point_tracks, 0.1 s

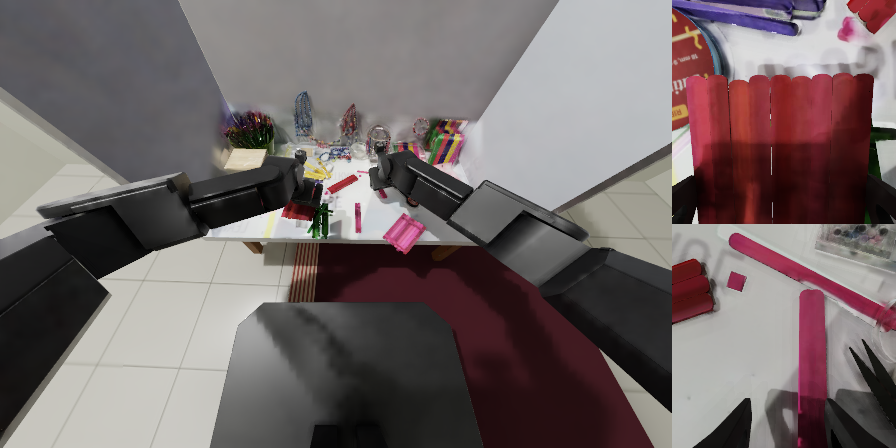R 146 -141 664, -13 11 99, 96 -24 15, 40. L -105 -72 567, 5 25 97, 98 15 -9, 92. Base. Camera 528, 0 -51 -86
0: (391.5, 170.8, 0.545)
1: (369.4, 185.9, 0.659)
2: (385.0, 182.3, 0.668)
10: (289.9, 181.8, 0.451)
11: (319.5, 202.9, 0.562)
12: (283.5, 197.6, 0.572)
base: (0.000, 0.000, 0.000)

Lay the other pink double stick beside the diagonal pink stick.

0: (392.5, 170.7, 0.550)
1: (370.4, 186.0, 0.664)
2: (386.1, 182.4, 0.673)
10: (289.9, 181.7, 0.451)
11: (318.6, 202.7, 0.562)
12: (284.3, 197.6, 0.572)
